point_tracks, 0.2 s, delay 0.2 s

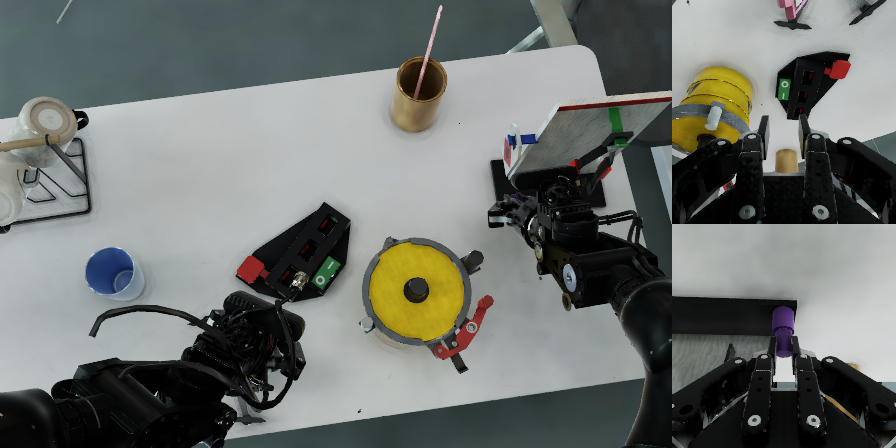R 294 -38 1215, -8 -28 96, -99 14 -4, 18. L -84 140 983, 21 -11 97, -87 -47 13, 29. Camera 1219, 0 -27 -96
0: (539.0, 220.6, 1.100)
1: (525.4, 199.3, 1.216)
2: (503.0, 202.3, 1.214)
10: (243.4, 354.2, 0.866)
11: (257.2, 319.6, 0.986)
12: (289.0, 337.6, 0.980)

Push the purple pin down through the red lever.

0: (540.3, 219.4, 1.093)
1: (521.3, 198.8, 1.209)
2: (509.3, 200.5, 1.208)
10: (243.4, 354.3, 0.866)
11: (256.8, 319.6, 0.986)
12: (289.4, 338.0, 0.980)
